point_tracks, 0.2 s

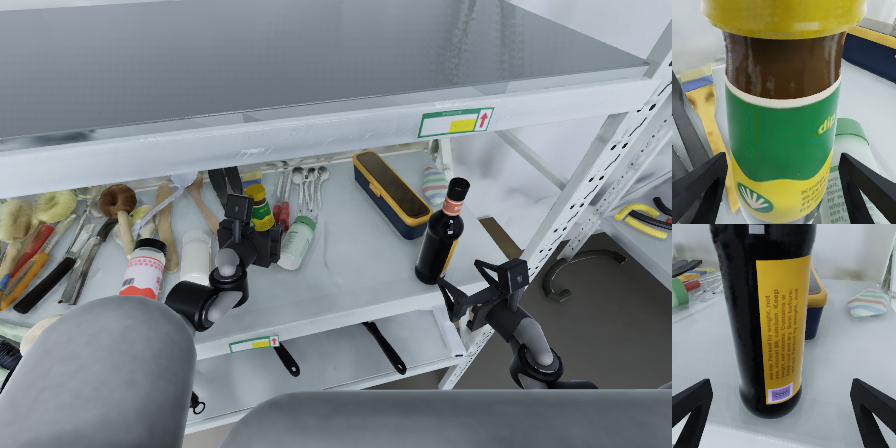R 234 94 622, -43 -56 70, 90 -32 30, 87. L -149 3 690, 26 -48 84, 96 19 -19, 71. Base. Camera 581, 0 -70 -72
0: (512.8, 323.6, 0.538)
1: (438.0, 284.9, 0.606)
2: (482.9, 264.0, 0.638)
10: (234.8, 258.1, 0.590)
11: (285.0, 229.5, 0.681)
12: (244.6, 221.1, 0.699)
base: (0.000, 0.000, 0.000)

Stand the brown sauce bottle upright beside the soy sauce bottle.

0: (514.7, 324.2, 0.535)
1: (439.2, 285.4, 0.604)
2: (484.6, 264.0, 0.636)
10: (234.0, 256.5, 0.589)
11: (280.7, 227.1, 0.682)
12: (247.2, 220.2, 0.696)
